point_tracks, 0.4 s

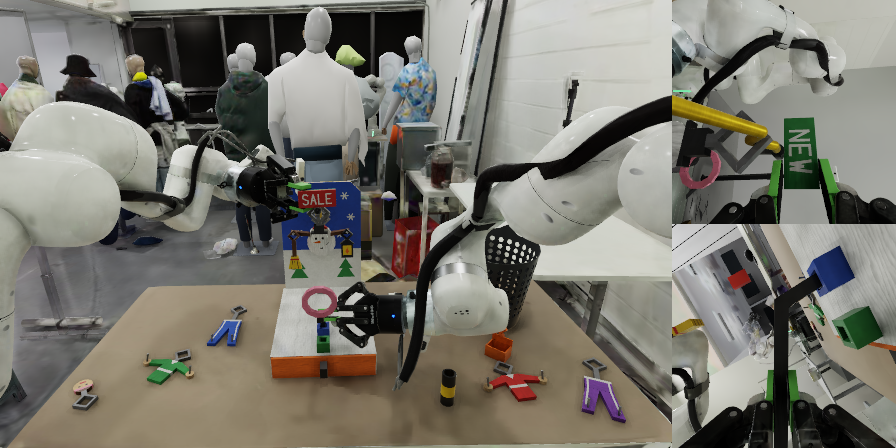R -21 186 847, -95 6 30, 2 99 -15, 13. L -61 -49 755, 71 22 -67, -2 -94 -33, 31. Camera 611, -2 -94 -34
0: (383.2, 314.2, 0.811)
1: (325.6, 306.1, 0.849)
2: (325.9, 322.3, 0.845)
10: (264.0, 186.4, 0.835)
11: (302.3, 183.6, 0.747)
12: (303.4, 210.3, 0.764)

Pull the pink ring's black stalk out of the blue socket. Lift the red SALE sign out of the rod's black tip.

0: (383.3, 308.4, 0.807)
1: (325.4, 303.6, 0.844)
2: (325.6, 313.6, 0.841)
10: (263.5, 179.9, 0.831)
11: (302.3, 184.5, 0.747)
12: (302.7, 195.2, 0.754)
